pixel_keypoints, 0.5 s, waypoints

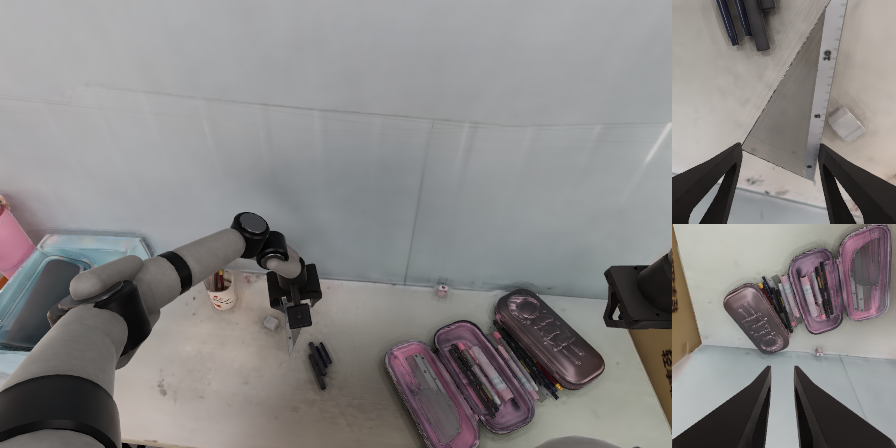R 374 126 534, 0 56 83, -100 1 0, 17. L -84 176 872, 3 71 71, -98 17 -13, 58. Camera 792, -2 -71 -70

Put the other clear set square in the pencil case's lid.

R843582500796641500764642500 L547618391526678397559662405
